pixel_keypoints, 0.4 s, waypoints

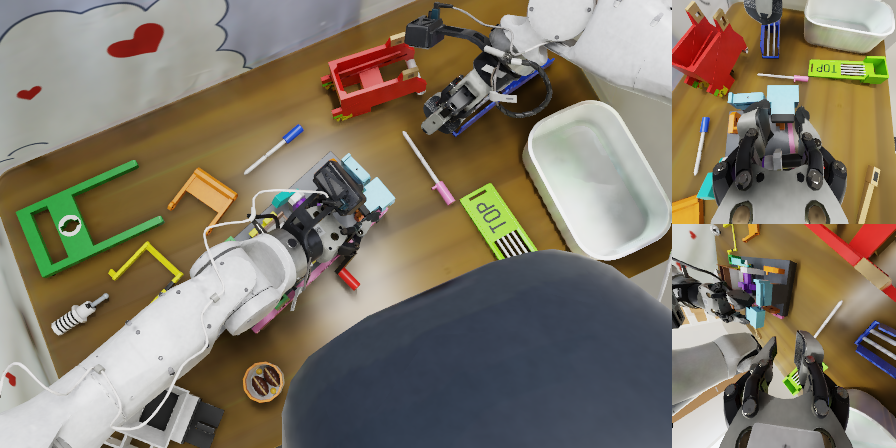R 141 -148 938, -60 51 62, 42 -46 79, 25. L 40 -26 942, 69 -43 59, 63 75 -18, 32. Camera 1030, 0 -21 -98

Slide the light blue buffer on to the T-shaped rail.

R626320541571409538578400528 L469528500531482503522467497
